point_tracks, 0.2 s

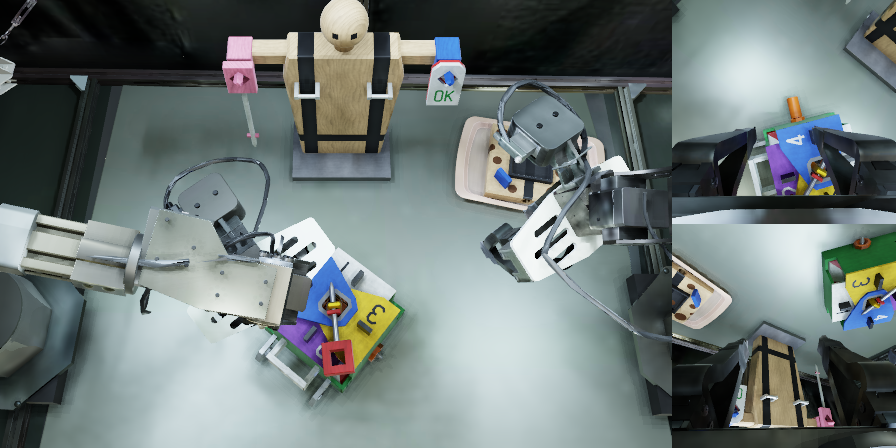R 185 8 627, -34 8 94, -78 53 -33, 60. L -83 64 672, -16 2 99, 79 -60 14, 53. Camera 808, 0 -40 -92
0: (594.8, 222.1, 0.515)
1: (535.3, 212.1, 0.640)
2: (483.6, 252.1, 0.614)
10: (267.6, 290.0, 0.553)
11: (288.5, 260.8, 0.677)
12: (236.6, 299.8, 0.667)

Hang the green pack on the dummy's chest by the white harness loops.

0: (614.7, 271.2, 0.515)
1: (540.2, 243.1, 0.638)
2: (496.0, 293.5, 0.610)
10: (270.4, 310.2, 0.548)
11: (295.4, 293.4, 0.673)
12: (245.8, 338.6, 0.657)
